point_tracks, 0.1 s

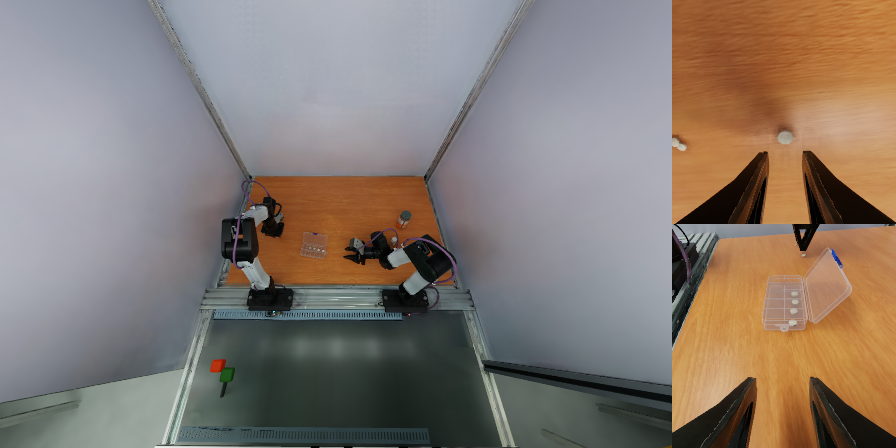R 53 142 967, -90 8 44, 17 -84 51, 36. L -311 59 1046, 0 49 87, 99 9 -5, 24. Camera 967, 0 -50 -86
0: (370.7, 252.7, 0.914)
1: (346.0, 258.5, 0.952)
2: (347.7, 248.0, 0.981)
10: (270.6, 224.1, 0.941)
11: (281.2, 235.6, 1.045)
12: (273.0, 234.8, 1.047)

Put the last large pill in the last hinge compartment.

0: (370.7, 252.7, 0.914)
1: (345.9, 258.5, 0.952)
2: (347.6, 248.0, 0.981)
10: (271.1, 223.8, 0.949)
11: (281.5, 235.8, 1.050)
12: (273.4, 234.5, 1.054)
